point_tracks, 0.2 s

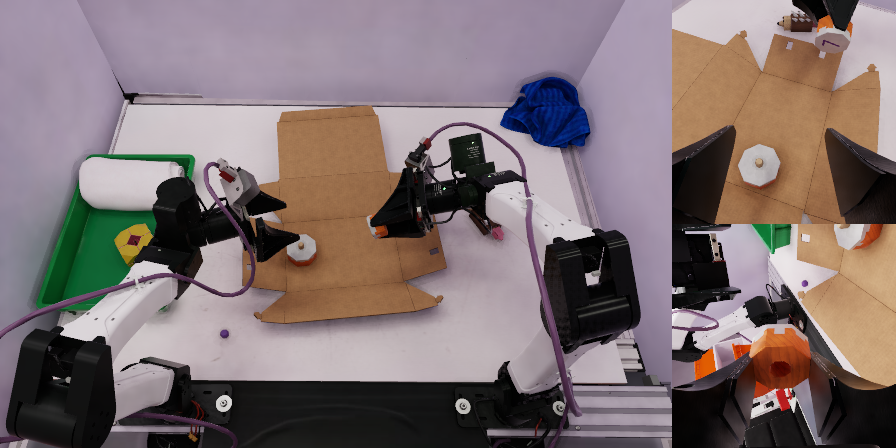R 81 0 891, -94 15 31, 34 46 82, 42. L -89 -8 876, 92 -27 29, 39 75 -53, 74. Camera 943, 0 -52 -85
0: (446.5, 213.6, 0.853)
1: (375.8, 215.8, 0.865)
2: (384.8, 231.3, 0.916)
10: (220.6, 238.1, 0.842)
11: (295.2, 239.5, 0.851)
12: (278.0, 200.6, 0.901)

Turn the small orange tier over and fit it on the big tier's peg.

0: (427.9, 206.5, 0.861)
1: (359.8, 209.0, 0.869)
2: (361.1, 214.9, 0.885)
10: (221.2, 239.2, 0.852)
11: (294.0, 241.3, 0.842)
12: (280.9, 199.6, 0.890)
